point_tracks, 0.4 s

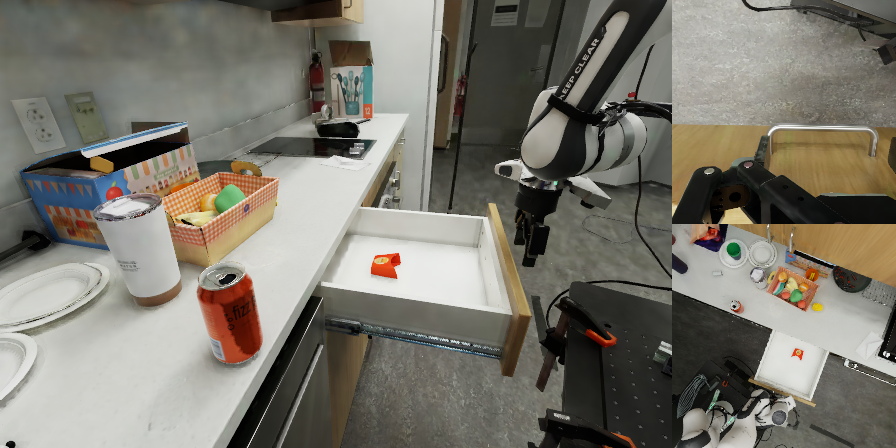R 414 69 727, 5 89 45, -28 44 -85, 88. Camera 543, -4 -89 -46
0: (535.2, 205.5, 0.674)
1: (518.3, 243.2, 0.774)
2: (528.6, 269.1, 0.681)

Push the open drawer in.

0: (536.3, 204.6, 0.671)
1: (519.0, 242.4, 0.771)
2: (529.2, 268.3, 0.679)
